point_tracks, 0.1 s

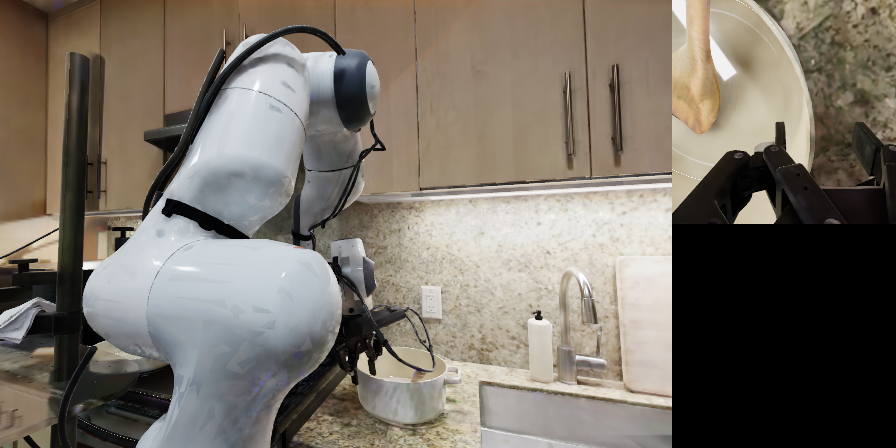R 70 379 816, 14 99 5, -82 14 -55, 53. Camera 460, -2 -100 3
0: (357.5, 328.9, 0.810)
1: (375.2, 369.9, 0.836)
2: (352.5, 381.7, 0.796)

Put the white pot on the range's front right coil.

0: (359.9, 345.9, 0.819)
1: (377.5, 386.2, 0.844)
2: (354.7, 398.3, 0.805)
